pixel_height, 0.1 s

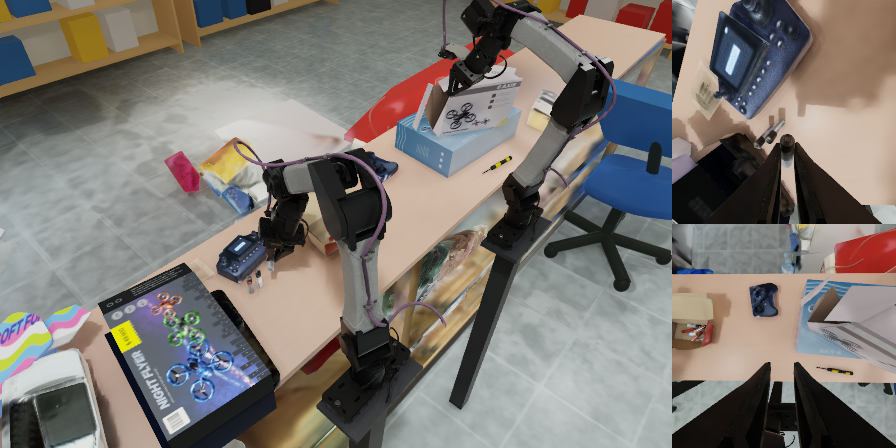R 315 553 1166, -35 88 31, 68 1 73, 23. L -148 777 766, -34 94 -1, 93 34 14, 12. Camera 857, 0 66 75, 100 0 0

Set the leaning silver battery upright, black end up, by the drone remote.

R454090304500500500500 L268249094524479518488
